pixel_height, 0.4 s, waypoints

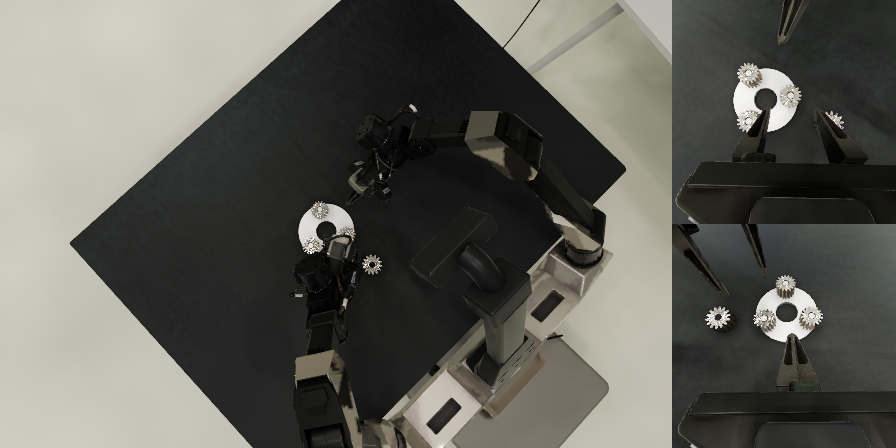R 16 1057 197, -59 58 -57, -69 1 72, 0. L -5 1047 86, 20 71 68, 96 0 -28, 62. Camera 1145, -2 99 13, 100 2 0

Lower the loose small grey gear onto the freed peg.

done
